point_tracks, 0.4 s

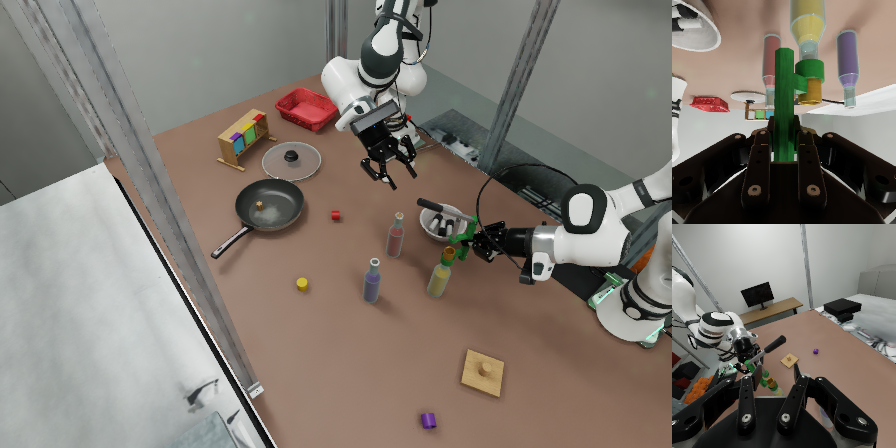R 166 -106 966, 51 85 -14, -86 50 -10, 57. L 358 43 1073, -71 -2 70, -54 65 -53, 21. Camera 1100, 0 -65 -76
0: (377.9, 140.7, 0.982)
1: (416.8, 173.1, 0.970)
2: (390.6, 188.4, 0.962)
10: (512.6, 242.1, 0.989)
11: (464.6, 244.9, 1.062)
12: (470.1, 234.7, 1.084)

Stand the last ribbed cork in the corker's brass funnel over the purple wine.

0: (350.7, 139.0, 1.053)
1: (373.2, 180.3, 1.068)
2: (346.9, 184.9, 1.095)
10: (529.7, 226.4, 0.927)
11: (478.5, 225.6, 1.004)
12: (481.4, 220.6, 1.015)
